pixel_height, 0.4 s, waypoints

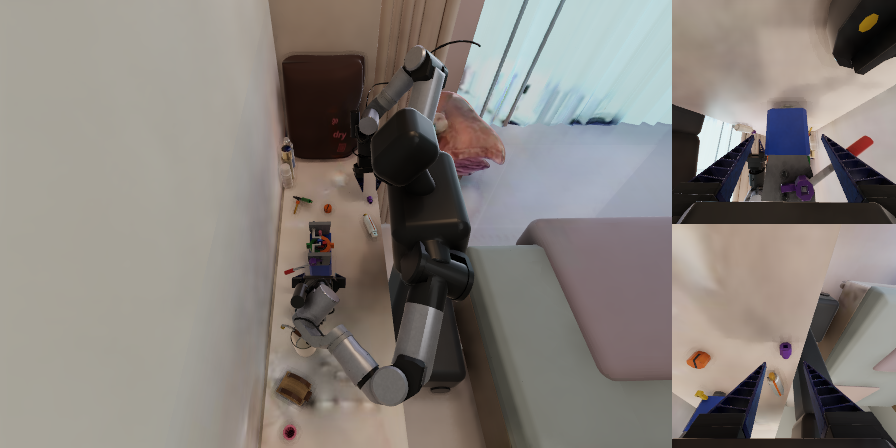R 137 1058 991, 3 97 -25, 99 0 14, 56. L -54 1043 580, 0 71 70, -100 0 0, 103. Camera 1118, 0 79 61, 100 0 0

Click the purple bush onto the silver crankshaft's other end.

R370195030500499500479 L321272052500497499501
